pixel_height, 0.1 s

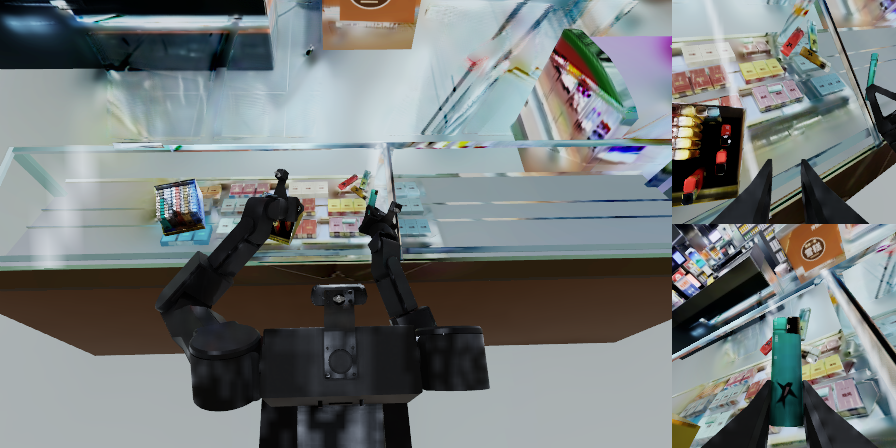R 124 1092 673, -16 30 94, 86 50 -1, 22. L -97 1022 632, 48 74 48, 88 -36 -32, 21. Camera 1181, 1 87 49, 100 -1 0

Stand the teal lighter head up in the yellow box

R367209099511485501489 L304205172495500496501
